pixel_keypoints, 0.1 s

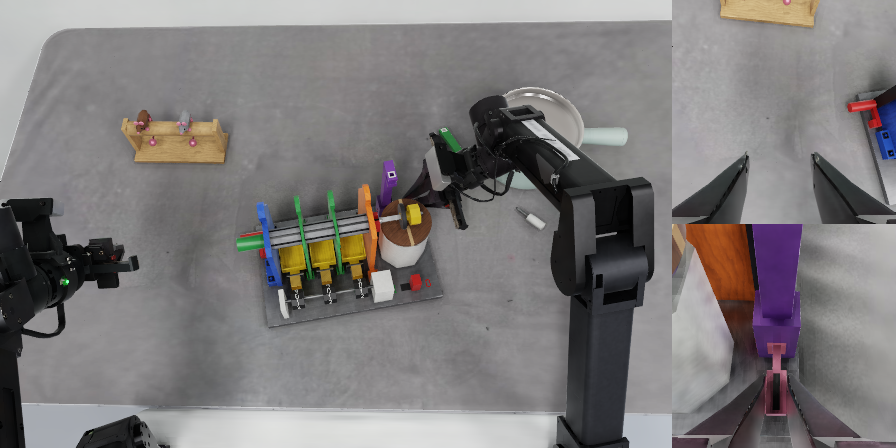R 127 -39 922, -72 40 57, -17 -90 41, 12. L -305 38 709, 13 -21 97, 99 -6 -14, 33. Camera 866, -3 -41 -91

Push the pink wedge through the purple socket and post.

R634418500576476501572456499 L211585500290541500249544500
